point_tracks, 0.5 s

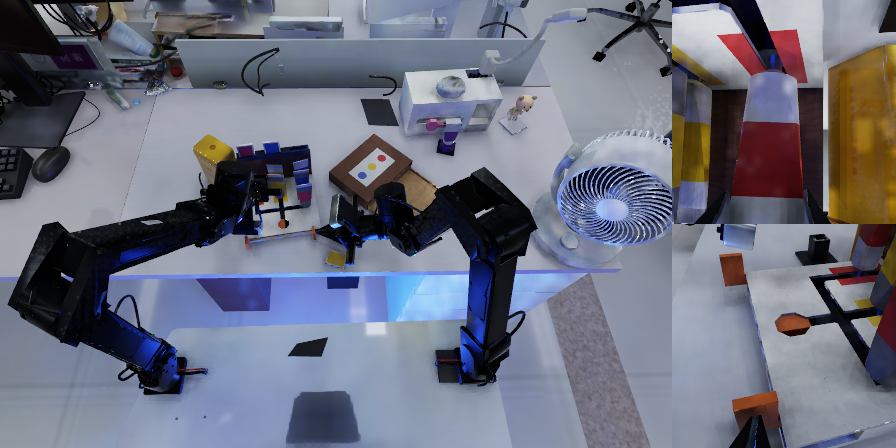R -34 18 898, -94 9 34, 9 -87 49, 0. L -195 -100 886, 3 -42 91, -100 0 3, 35. Camera 832, 1 -48 -88
0: (372.1, 227.6, 0.858)
1: (320.7, 235.9, 0.893)
2: (321.7, 228.2, 0.903)
10: (235.4, 198.8, 0.777)
11: (237.3, 179.7, 0.887)
12: (261.3, 179.6, 0.885)

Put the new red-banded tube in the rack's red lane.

0: (383.1, 222.6, 0.852)
1: (331.0, 231.3, 0.888)
2: (331.8, 223.6, 0.898)
10: (235.5, 192.7, 0.783)
11: (239.7, 174.2, 0.893)
12: (258.7, 174.2, 0.891)
